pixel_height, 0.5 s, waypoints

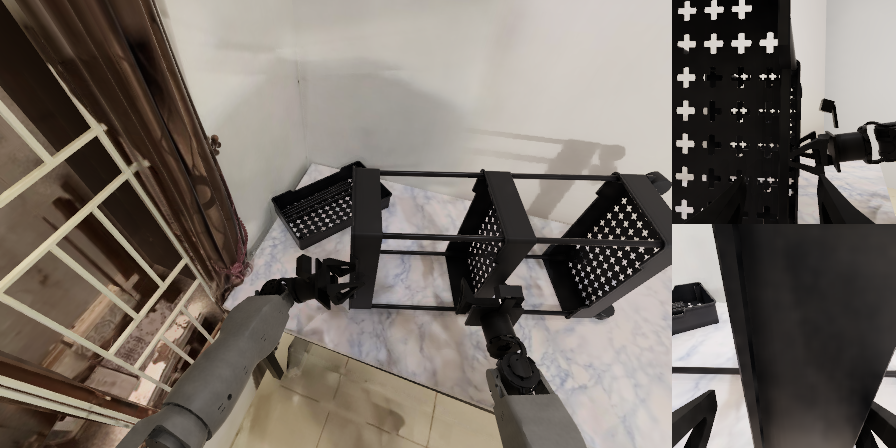R 321 686 359, 3 16 99, 100 1 -4, 78. L 38 644 360, 92 -40 3, 3 0 -100, 44. Base. Head 0 52. Camera 833, -1 79 62, 100 2 0

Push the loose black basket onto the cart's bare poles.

R487301150499500500502 L343281190499488501501 B500500500
